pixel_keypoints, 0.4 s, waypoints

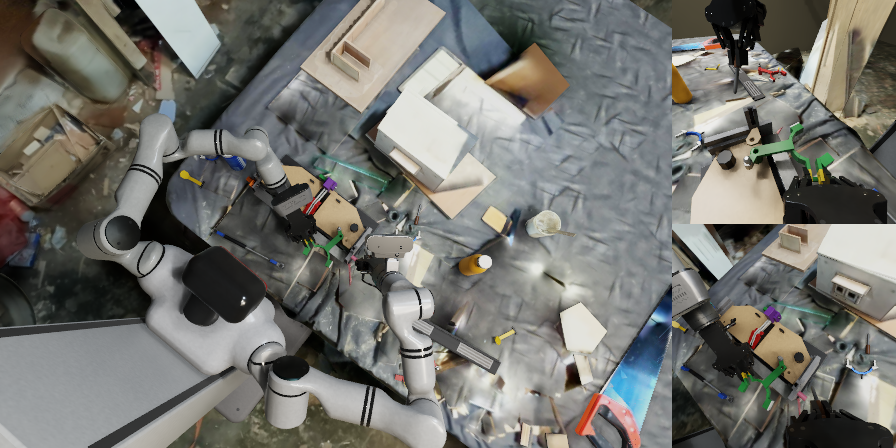R 84 88 1122, -17 -18 97, 99 1 17, 10. L -78 43 1234, 34 73 59, -87 48 -8, 21. Camera 1321, 0 -17 -98

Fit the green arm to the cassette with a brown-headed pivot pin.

R546573500529552501537552499 L458478500472529501479524499
